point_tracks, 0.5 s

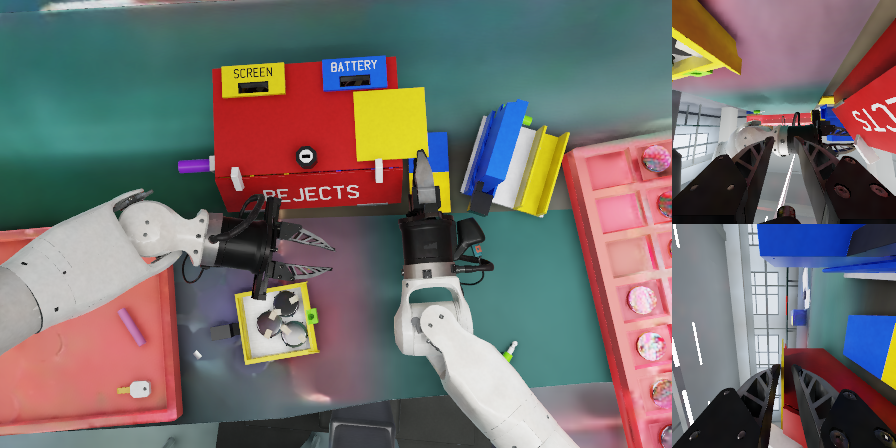R 120 -97 767, -6 -99 10, 5 10 99, 16. L -16 51 768, 95 15 29, 13 -99 8, 26. Camera 868, -5 -9 -99
0: (422.7, 239.5, 0.755)
1: (418.1, 156.0, 0.749)
2: (415.6, 161.5, 0.785)
10: (244.4, 247.2, 0.733)
11: (327.1, 243.0, 0.769)
12: (322.9, 273.6, 0.766)

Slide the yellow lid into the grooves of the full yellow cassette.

0: (422.8, 233.8, 0.755)
1: (417.8, 151.6, 0.757)
2: (416.4, 154.7, 0.777)
10: (244.4, 247.2, 0.733)
11: (327.1, 242.6, 0.769)
12: (322.9, 273.9, 0.766)
